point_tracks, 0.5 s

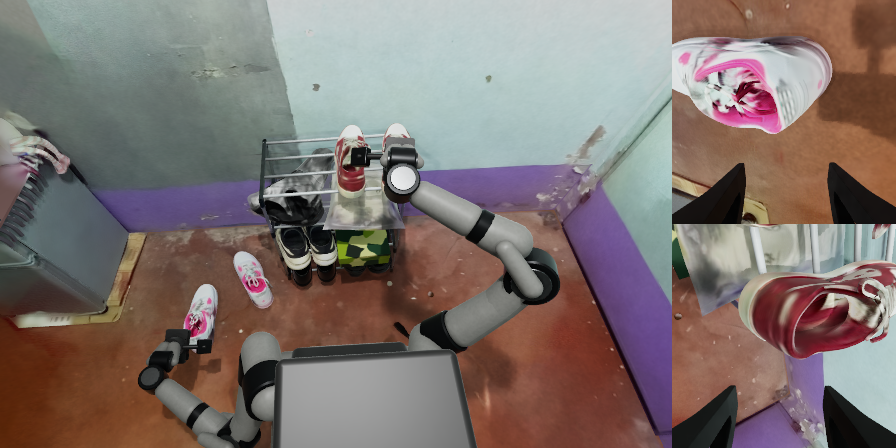R 151 -139 922, 9 7 99, 8 -99 6, 45. L -502 395 1225, -8 20 98, -1 98 -20, 44. Camera 1448, -2 -54 -84
0: (400.2, 156.2, 0.803)
1: (395.4, 181.2, 0.920)
2: (397.3, 155.5, 0.924)
10: (171.8, 347.7, 1.107)
11: (183.9, 353.1, 1.218)
12: (185.6, 332.8, 1.231)

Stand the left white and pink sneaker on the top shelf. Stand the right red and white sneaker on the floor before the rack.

0: (398.7, 154.0, 0.805)
1: (393.5, 179.9, 0.922)
2: (396.3, 154.2, 0.927)
10: (171.9, 348.8, 1.118)
11: (184.7, 354.5, 1.229)
12: (185.6, 333.9, 1.242)
